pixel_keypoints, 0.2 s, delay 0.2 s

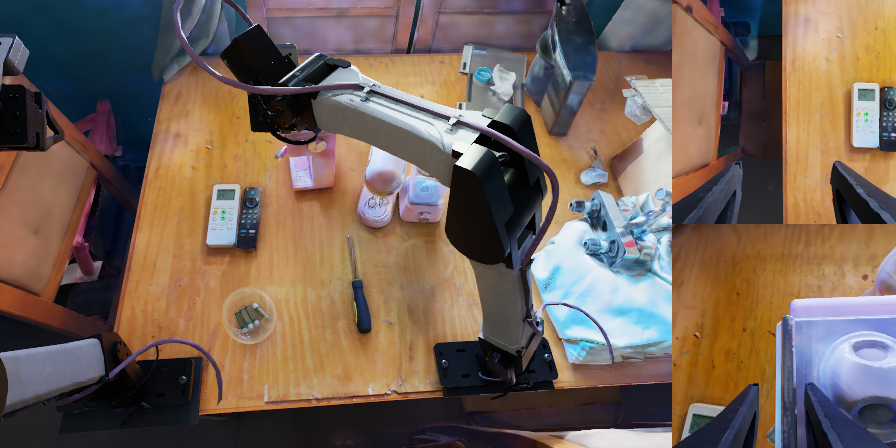R -100 -200 684, -19 -25 95, 98 -9 17, 25. L -389 -116 499, -7 -1 100, 100 -3 7, 48. Camera 716, 4 -46 -89

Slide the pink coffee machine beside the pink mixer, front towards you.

R448326503432328502455328501 L127325500230365500171367500
